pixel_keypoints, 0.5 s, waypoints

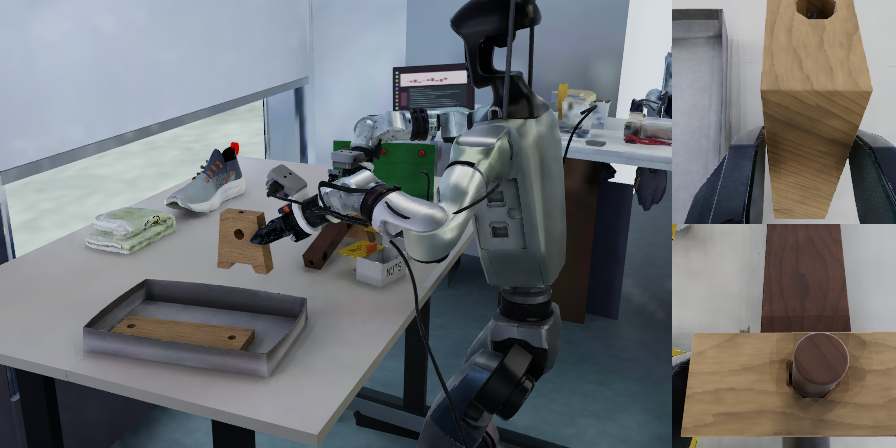R 22 -26 1520, -24 95 -20, -89 -14 43, 76. L -124 21 1257, -81 36 46, 37 -31 88, 28. Camera 549, 0 -94 -33

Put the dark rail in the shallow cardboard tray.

R525399501524484507500479495 L438489470379529453374535472
